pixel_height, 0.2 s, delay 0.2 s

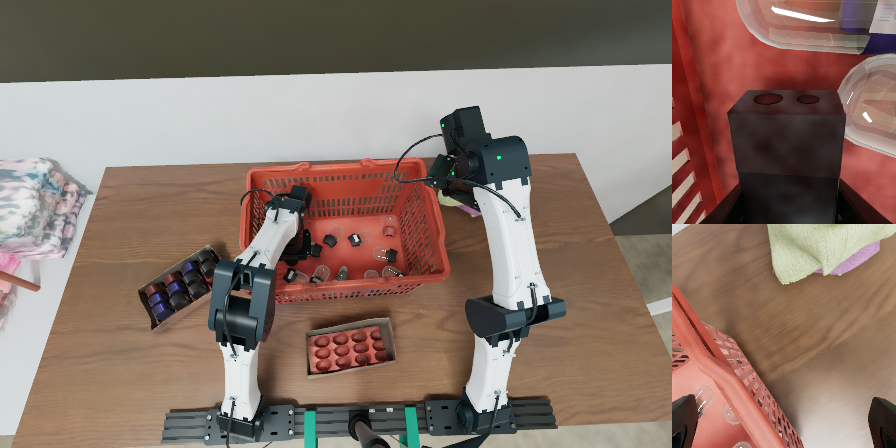R 261 611 406, 20 89 41, 85 4 -52, 82. L -121 874 349, -11 99 -3, 99 11 6, 38. Camera 916, 0 89 46, 100 0 0

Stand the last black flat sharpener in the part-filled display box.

R455188305500500500501 L333252080507529491489
